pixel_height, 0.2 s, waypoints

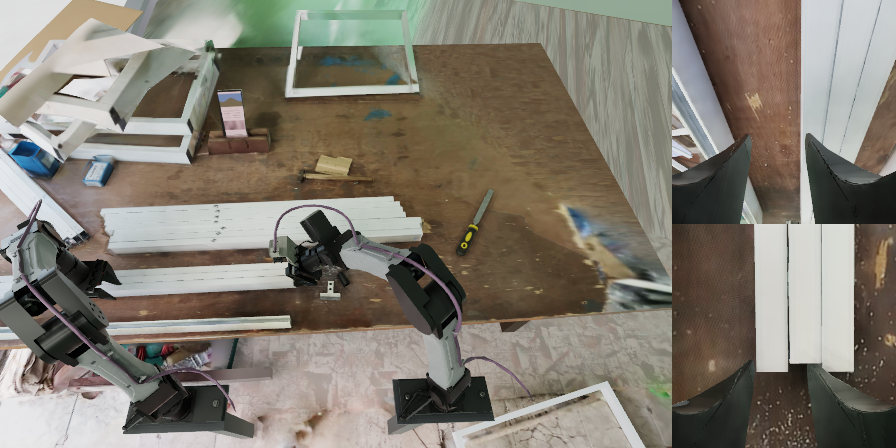R -102 939 419, -72 69 -5, -5 2 100, 37. L -556 890 360, 1 100 -1, -1 1 100, 37. Camera 978, 1 85 53, 100 -1 0

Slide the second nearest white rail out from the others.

R295276043501500501501 L111290087500500500501
